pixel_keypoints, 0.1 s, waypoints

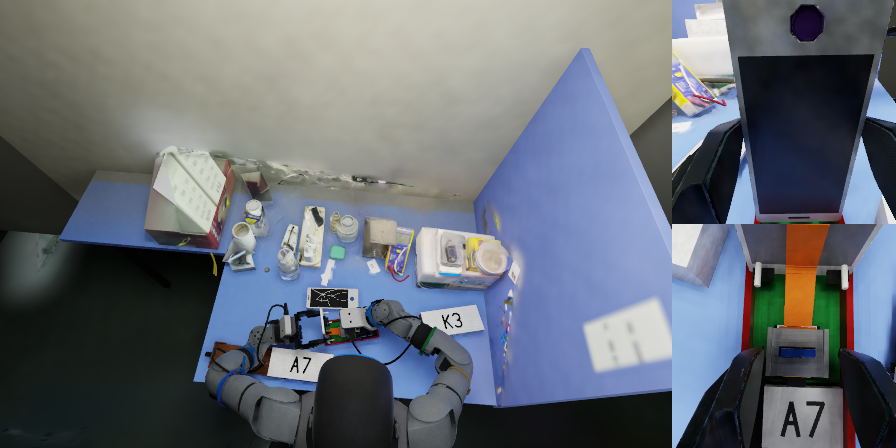R 34 299 971, -60 45 66, -15 -87 47, 41. L -35 276 905, 99 -17 -1, 14 87 -48, 64. Camera 1026, 2 -50 -87

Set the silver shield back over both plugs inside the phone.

R544648487514663503514652484 L444664499489673503485633497
